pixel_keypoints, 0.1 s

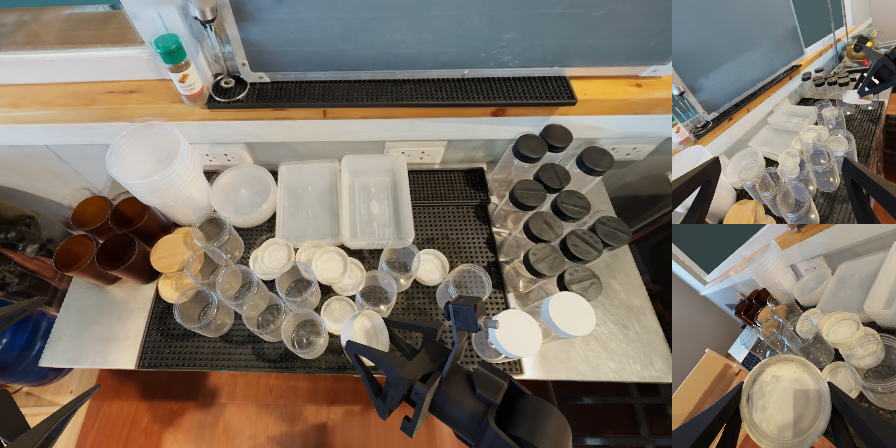R 40 132 385, -75 -35 56, 65 -20 74, 60. L -253 114 300, 78 -53 32, 58 81 -8, 93. Camera 576, -4 -45 -89

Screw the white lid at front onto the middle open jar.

R620776505503693467531653463 L116791540272753520222599506
